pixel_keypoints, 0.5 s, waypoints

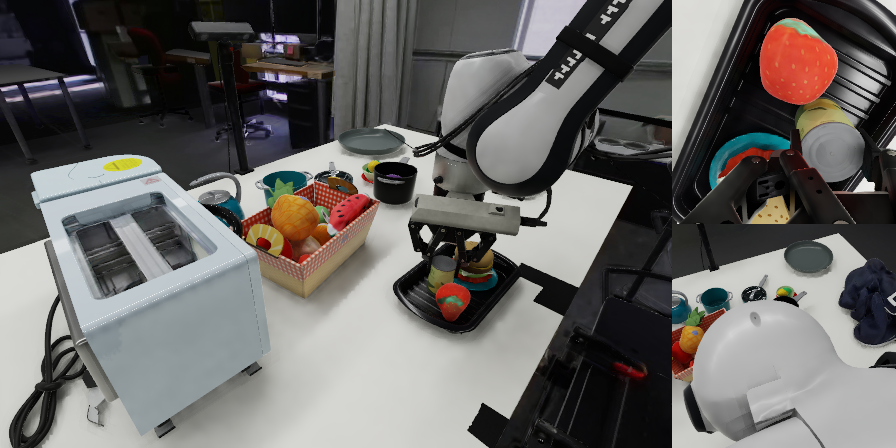R 190 79 608, 0 85 53, -95 -16 27, 43. Camera 444, 0 -85 -53

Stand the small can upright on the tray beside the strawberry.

R618479499629574496584560503
